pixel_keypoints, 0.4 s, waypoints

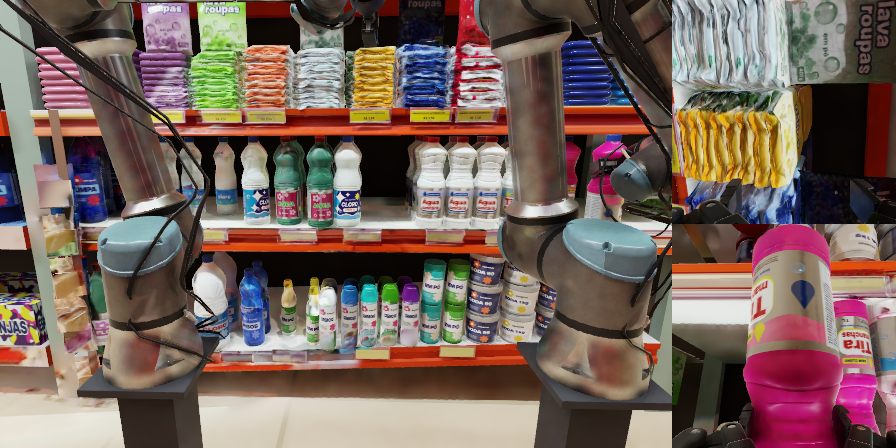R 671 -124 990, 9 11 99, -100 -1 9, 63. L 91 -468 945, 21 1 98, 5 -100 0, 87. Camera 279, 0 -97 -23

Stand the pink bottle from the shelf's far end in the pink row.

R787402555768421550749421546 L532161500539168500537240500
